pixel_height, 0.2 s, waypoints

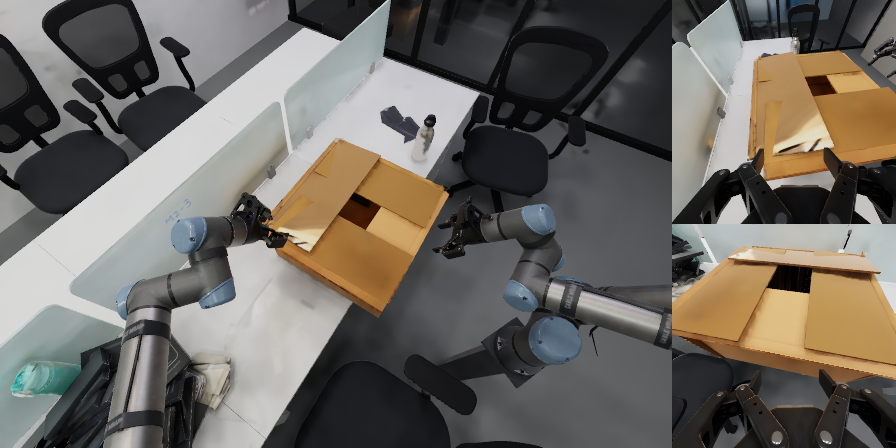R 324 892 457, -59 78 22, 34 -1 94, 87. L -175 797 446, 42 77 49, 76 -1 -65, 87. Camera 1107, 0 87 50, 100 0 0

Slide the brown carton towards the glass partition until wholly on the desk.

R437241211499501500501 L277227310500500500501
